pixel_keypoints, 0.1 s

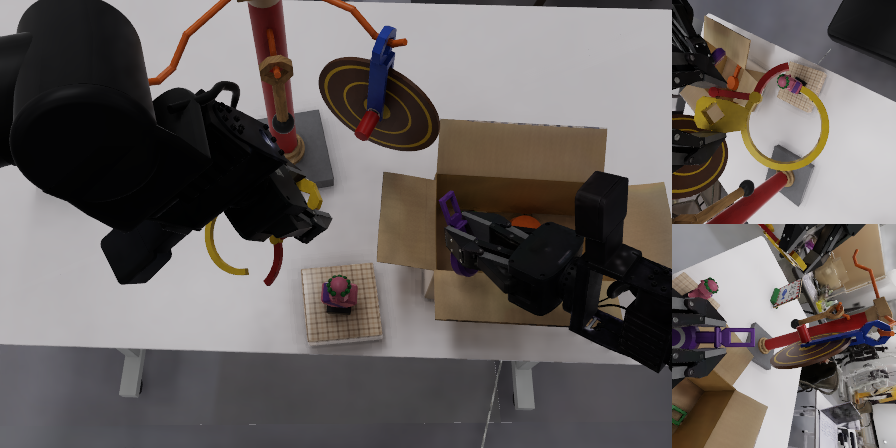R 144 10 728, -71 -35 61, 68 -54 49, 24. L -33 -23 661, 38 10 92, -51 -81 30, 47. Camera 861, 0 -40 -91

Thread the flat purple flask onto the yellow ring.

R721582506615527505625511489 L427422465484445458496472476
